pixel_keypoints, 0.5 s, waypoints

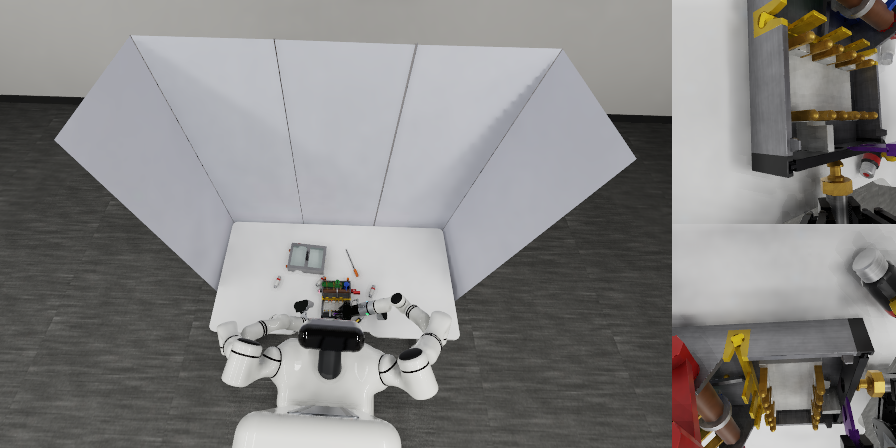R 8 415 1402, -78 30 55, -2 87 -50, 8. L -6 490 1425, 70 31 65, 72 -34 -61, 17. Camera 1504, 1 -50 -87

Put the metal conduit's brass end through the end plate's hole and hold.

R523628500502631498502636502 L480648505501650508497651502
